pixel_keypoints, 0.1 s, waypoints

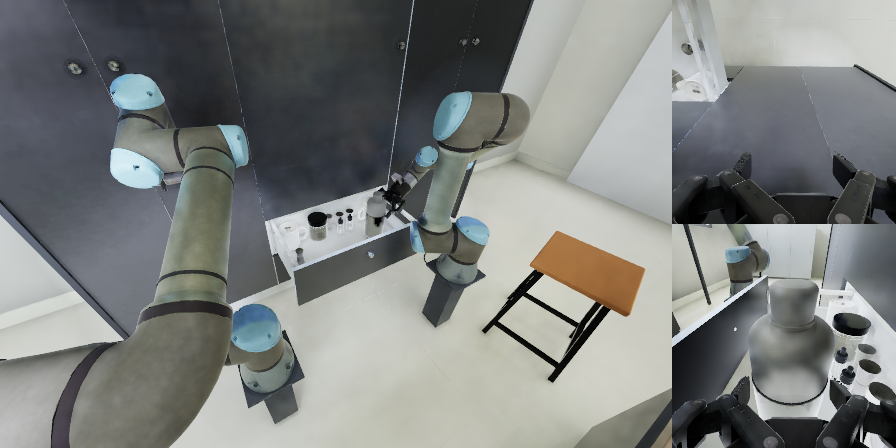R 184 -50 1160, -68 72 -10, -62 -50 61, 87. L -429 -112 754, -23 40 89, -88 30 -37, 88. Camera 821, 0 -78 -63

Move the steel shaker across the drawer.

R557458499547495502531479495
